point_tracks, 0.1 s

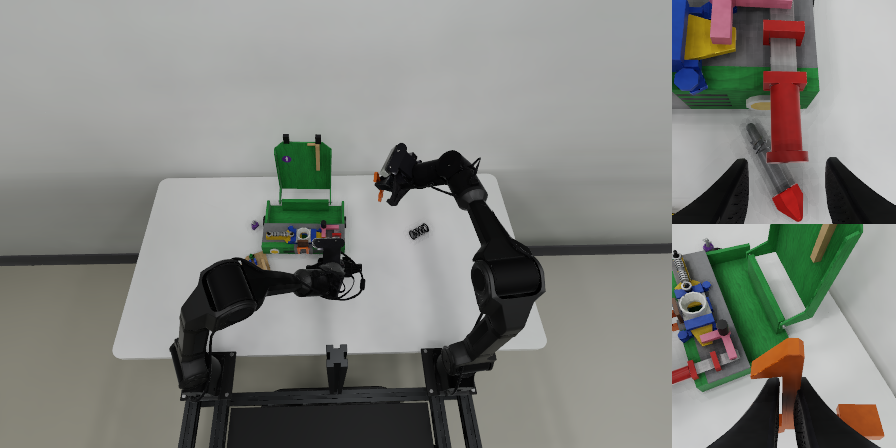R 115 -106 895, -61 4 79, 41 -84 36, 7. L 0 111 1000, 7 -9 99, 100 -3 -7, 39. Camera 991, 1 -50 -87
0: (418.8, 175.6, 0.800)
1: (379.2, 186.9, 0.890)
2: (383.1, 178.3, 0.900)
10: (332.9, 272.3, 0.880)
11: (346.4, 262.6, 0.998)
12: (325.8, 263.1, 1.002)

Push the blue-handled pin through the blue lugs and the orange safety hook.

0: (418.8, 175.6, 0.800)
1: (379.8, 185.7, 0.891)
2: (382.6, 179.4, 0.898)
10: (333.1, 270.5, 0.888)
11: (346.0, 261.3, 1.005)
12: (327.2, 261.9, 1.009)
